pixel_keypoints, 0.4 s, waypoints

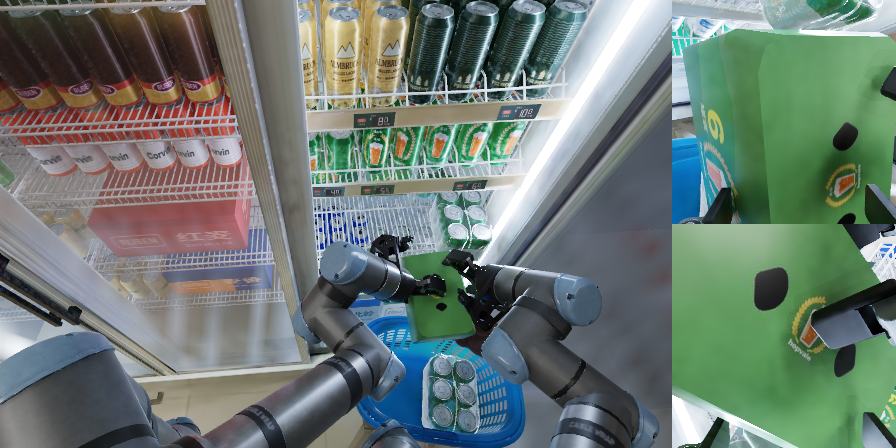R 283 121 833, -28 1 96, -64 -75 -18, 88. L 206 169 818, 65 34 68, 76 -28 -58, 88. Camera 890, 0 -60 -80

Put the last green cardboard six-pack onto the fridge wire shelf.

R645581514624595511598546514 L561599494608598503569603502
